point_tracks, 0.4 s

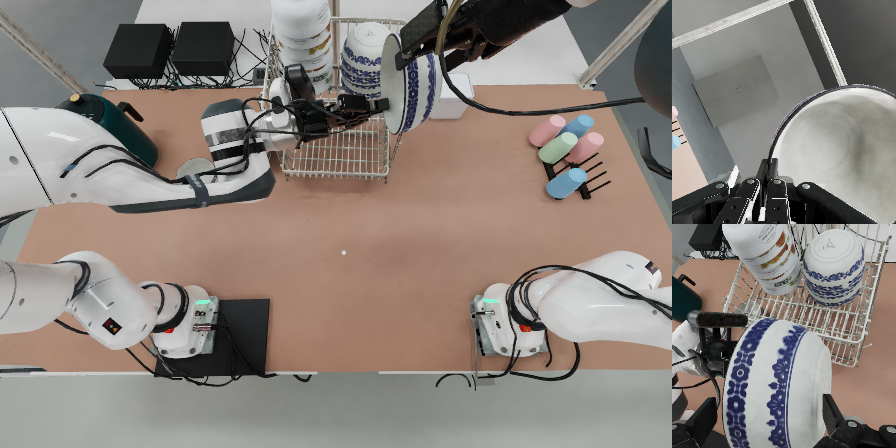R 127 -236 389, -40 -5 92, 91 -19 38, 89. L 93 -235 520, 98 -15 -16, -15 6 -99, 5. Camera 936, -2 -36 -93
0: (499.4, 8.2, 0.279)
1: (391.3, 63.9, 0.369)
2: (448.4, 67.1, 0.410)
10: (324.5, 119.0, 0.539)
11: (383.0, 103.5, 0.508)
12: (382.7, 108.2, 0.532)

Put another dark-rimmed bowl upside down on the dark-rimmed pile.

0: (503.7, 9.4, 0.277)
1: (393.8, 64.6, 0.367)
2: (451.3, 67.6, 0.408)
10: (324.5, 118.9, 0.539)
11: (382.9, 103.9, 0.510)
12: (382.7, 107.7, 0.530)
